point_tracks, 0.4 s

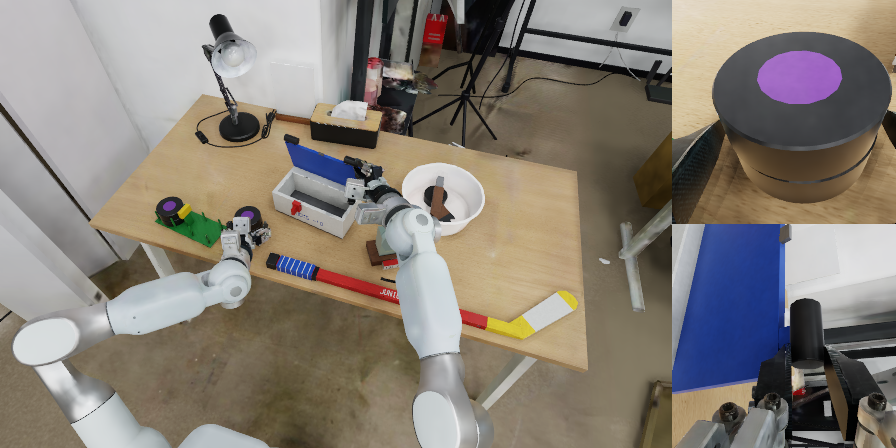R 54 -154 1034, -32 -59 74, 16 -81 -57, 20. L -253 -4 1186, -3 -46 89, 100 -2 2, 87. Camera 952, 0 -61 -79
0: (375.4, 188.5, 0.945)
1: (355.5, 171.1, 1.046)
2: (358.5, 157.1, 1.023)
10: (243.1, 242.9, 1.080)
11: (268.4, 222.1, 1.187)
12: (232.0, 223.0, 1.185)

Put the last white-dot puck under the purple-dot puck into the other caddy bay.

0: (375.4, 188.6, 0.945)
1: (356.3, 167.7, 1.040)
2: (357.7, 160.8, 1.029)
10: (243.4, 244.3, 1.084)
11: (261.6, 223.4, 1.191)
12: (239.1, 223.9, 1.190)
